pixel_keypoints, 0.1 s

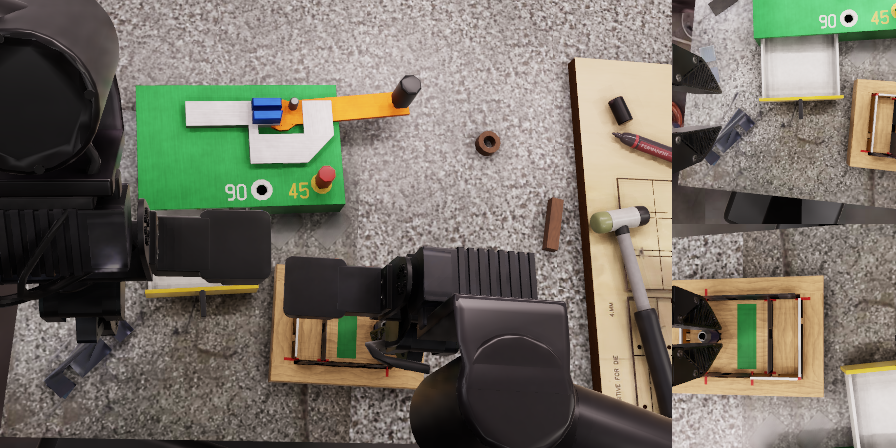R 50 103 843, -17 23 96, 5 -97 24, 12. L -201 59 721, -17 23 96, 4 97 -23, 30. Camera 866, 18 -23 -96

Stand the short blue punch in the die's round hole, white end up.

R578627502547665504547636500 L254564500269648499270555501
